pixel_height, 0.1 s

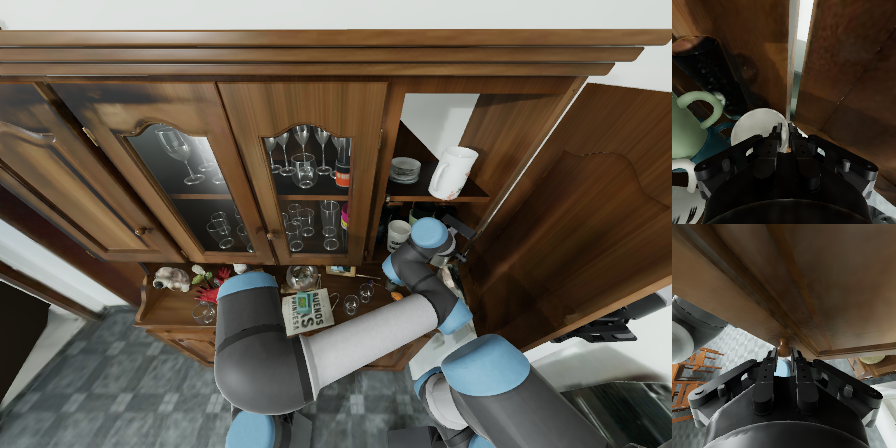R 452 427 150, -72 66 -23, 19 50 84, 20. L 410 510 435, 65 67 36, 48 0 -88, 9. Camera 960, 0 66 75, 100 0 0

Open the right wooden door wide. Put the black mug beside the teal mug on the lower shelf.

R551329532500500500480 L453245443500497500491
